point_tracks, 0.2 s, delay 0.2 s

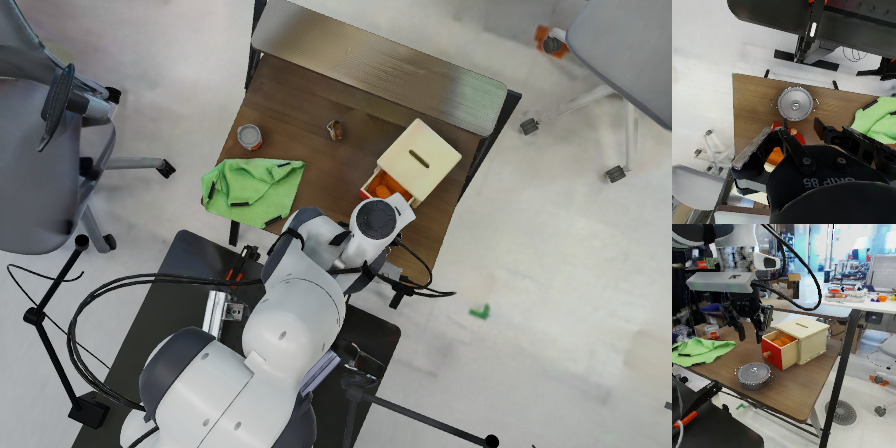R 71 31 1245, 1 11 99, -98 -19 3, 50. Camera 1388, 0 -13 -99
0: (369.4, 232.2, 1.126)
1: (381.6, 240.2, 1.244)
2: (352.0, 234.4, 1.246)

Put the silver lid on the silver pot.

0: (368.8, 232.5, 1.128)
1: (380.4, 241.2, 1.246)
2: (350.7, 235.4, 1.247)
